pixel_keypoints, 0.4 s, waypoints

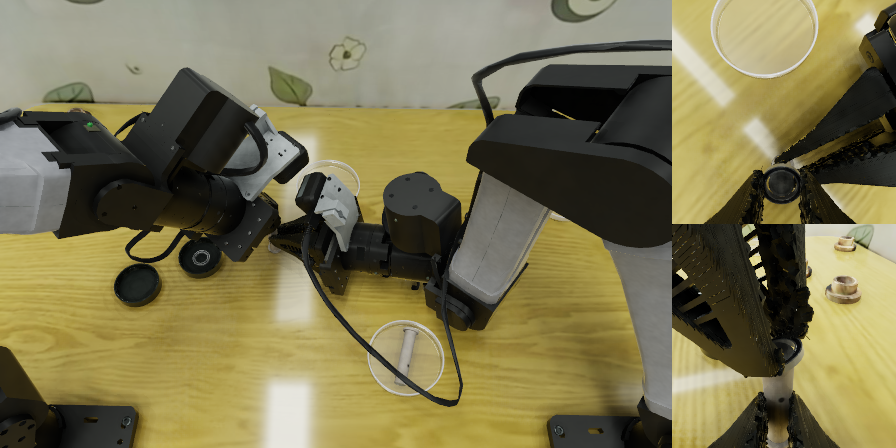R -67 16 622, -93 -11 35, 29 -81 52, 12. L -81 -6 587, 37 12 92, 71 59 -37, 20. Camera 564, 0 -54 -84

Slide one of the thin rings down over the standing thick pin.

R539539501443530506449510496 L373465510438504516427489503
